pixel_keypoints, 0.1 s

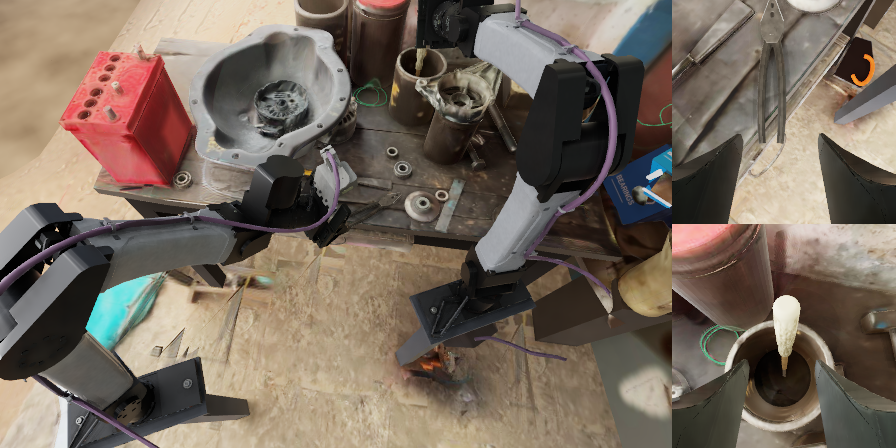R 198 -396 760, -8 -55 83, 100 -8 4, 49. L 5 -16 715, 75 -15 65, 50 77 -40, 56. Camera 702, 0 -46 -89

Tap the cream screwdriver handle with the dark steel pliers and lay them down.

done
